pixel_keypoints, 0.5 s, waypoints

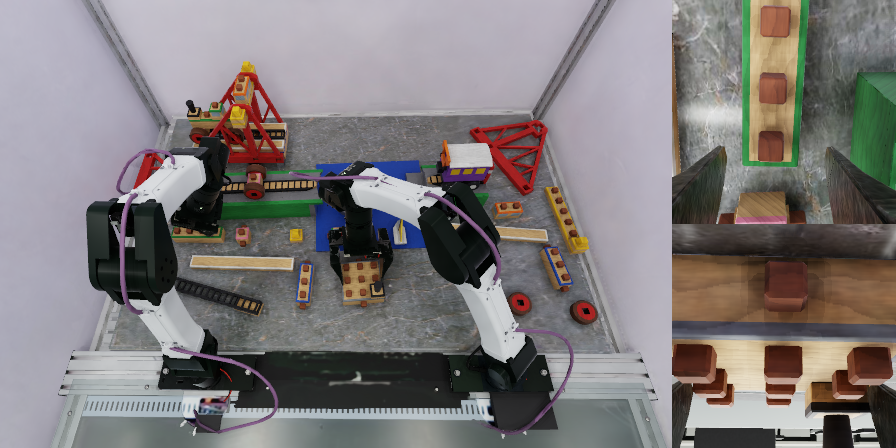R 58 119 855, 6 76 65, 100 -8 0, 86. L -313 1 908, -47 42 78, -2 -88 47, 47. Camera 850, -3 -49 -87

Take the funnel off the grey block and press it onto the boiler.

R524521501507580501543575501 L384466500375481502371521498
